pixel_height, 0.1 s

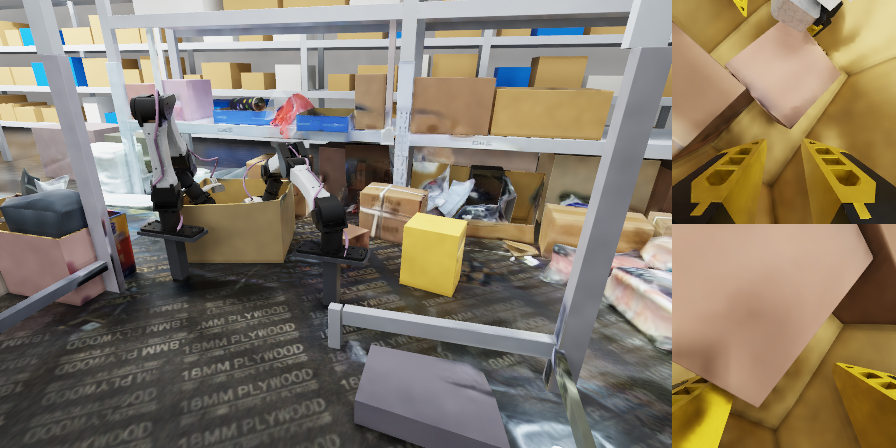R -311 577 1431, -39 92 3, -57 -27 78, 94. L -468 502 1307, 49 86 15, 61 -22 -76, 35. Camera 665, 0 38 92, 100 0 0

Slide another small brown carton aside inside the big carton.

R261218094499497501501 L213214161500501500501
